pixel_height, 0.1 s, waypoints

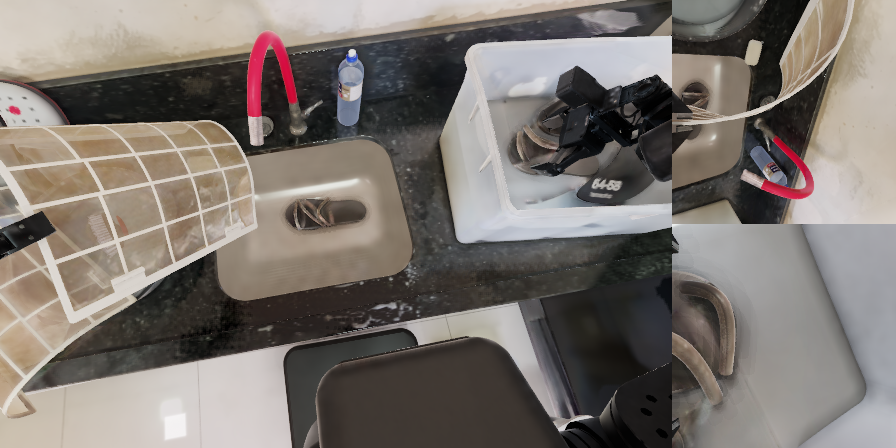R 420 616 359, -37 91 16, 38 -1 92, 106. L -348 363 109, 33 63 70, 87 -49 2, 3. Camera 775, 0 95 30, 100 0 0

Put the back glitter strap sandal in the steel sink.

R528156138499503500501 L034229413500500500497
